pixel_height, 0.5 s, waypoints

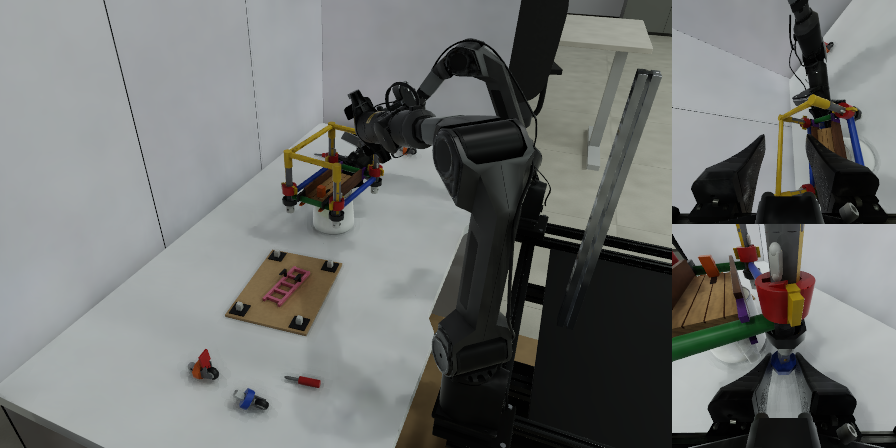R -2 603 1091, -70 45 -55, -61 2 79, 28. L 47 396 969, -26 35 90, 45 87 -21, 52. Camera 643, 0 55 84, 100 0 0

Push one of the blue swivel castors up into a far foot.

R334186042500501501489 L349115252501491448448
